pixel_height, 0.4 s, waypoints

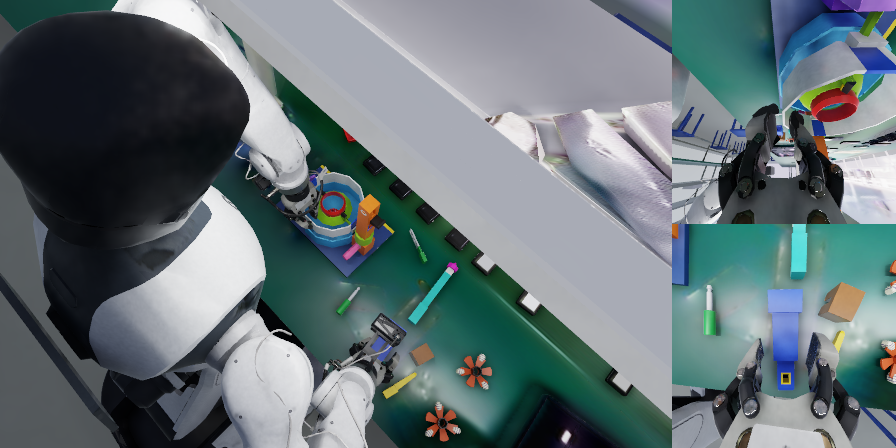R 101 1081 90, 38 80 46, 78 -1 -63, 64. L -64 1002 388, 18 97 -18, 72 -1 69, 14. Camera 1131, 0 94 35, 100 0 0

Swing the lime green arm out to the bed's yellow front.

R380351050500500500501 L306208150499483499528
